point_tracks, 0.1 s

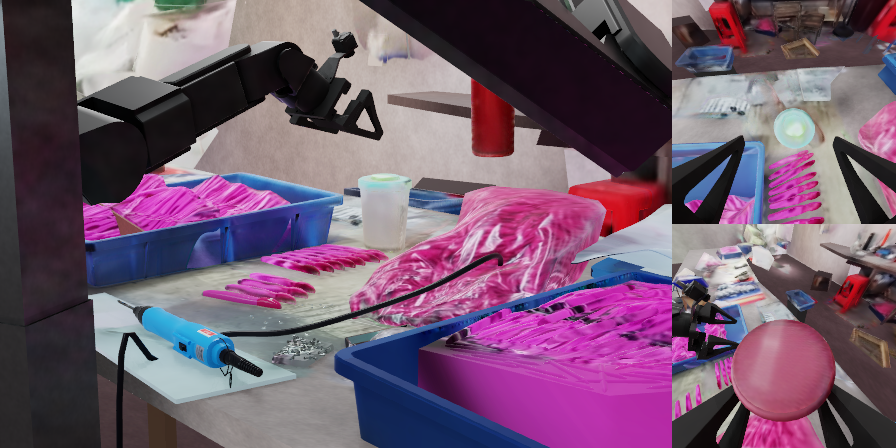R 212 -226 1271, -21 28 94, 97 -6 24, 60. L 27 -141 1408, 64 48 60, 60 16 -78, 99. Camera 342, 0 -98 -21
0: (530.5, 11.3, 1.158)
1: (466.3, 55.7, 1.261)
2: (521.6, 54.7, 1.280)
10: (300.3, 83.4, 1.336)
11: (379.8, 132.8, 1.361)
12: (330.3, 125.9, 1.454)

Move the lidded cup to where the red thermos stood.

0: (536.2, 14.8, 1.156)
1: (485.6, 59.4, 1.263)
2: (512.7, 59.2, 1.273)
10: (326.4, 93.2, 1.354)
11: (403.7, 143.4, 1.378)
12: (353.9, 136.0, 1.471)
